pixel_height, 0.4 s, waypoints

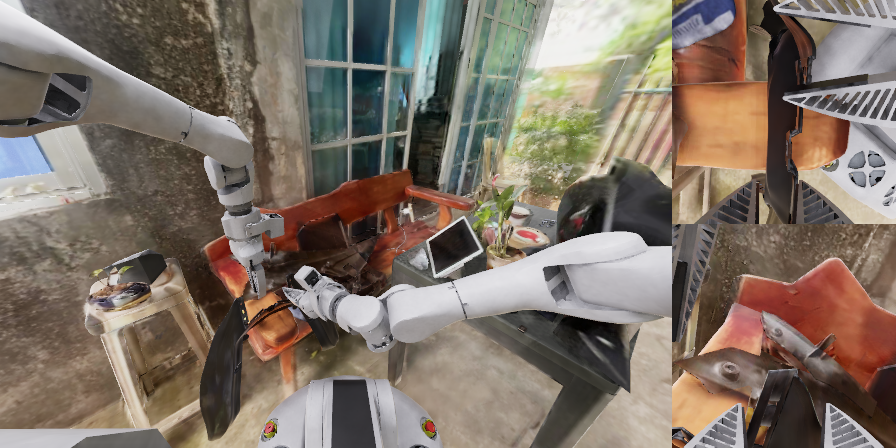R -133 482 572, -58 34 74, 64 -37 67, 51. L -220 461 521, 0 100 2, 64 2 -77, 24. Base. Camera 548, -1 45 89, 100 2 0

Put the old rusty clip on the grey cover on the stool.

R294283066500500500494 L263295074498502500501 B500500500
